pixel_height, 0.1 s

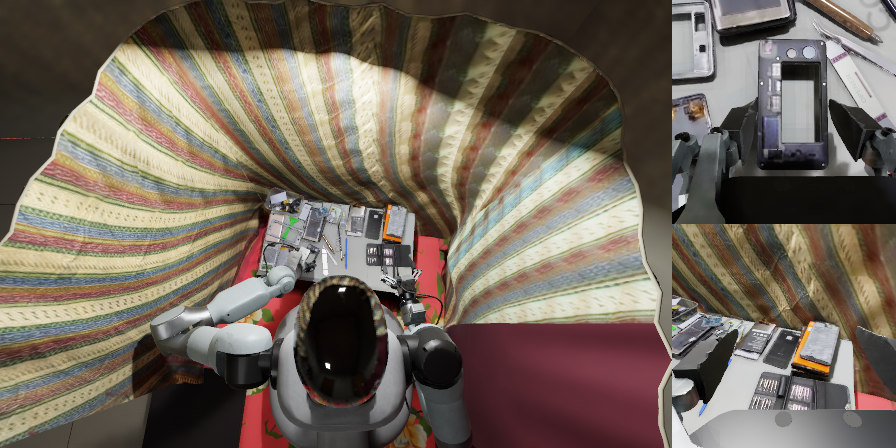R 217 1091 235, -15 27 95, 99 -1 15, 92. L -132 1301 280, 22 87 45, 90 0 -44, 59. Camera 1335, -1 95 32, 100 1 0

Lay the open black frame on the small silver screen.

L308258036500500500489
